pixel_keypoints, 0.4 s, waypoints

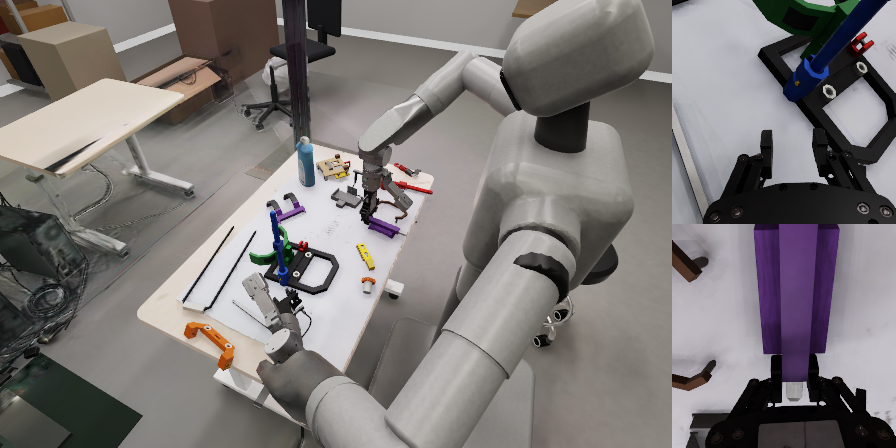R 108 -18 1203, 1 72 69, -53 59 -61, 18. L -137 189 933, -20 -24 95, 81 -58 2, 31. Camera 844, 0 -72 -69

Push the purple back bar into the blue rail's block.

R535428463531473458529478466 L458634504466590503445604502
